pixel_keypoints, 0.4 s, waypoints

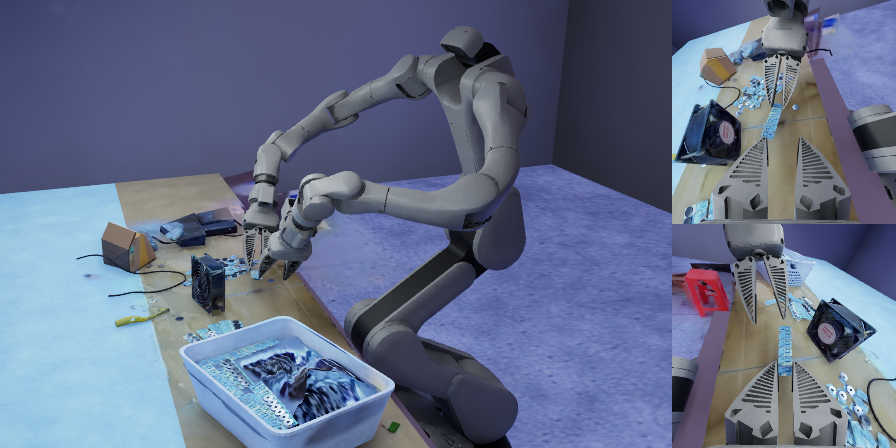R -212 113 1932, -5 89 -46, -97 -15 -17, 25. L -157 124 1826, -35 55 76, 93 11 35, 55. Camera 823, 0 -94 -34

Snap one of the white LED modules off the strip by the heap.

R427497524425556521418553524 L432526524439570521407562526
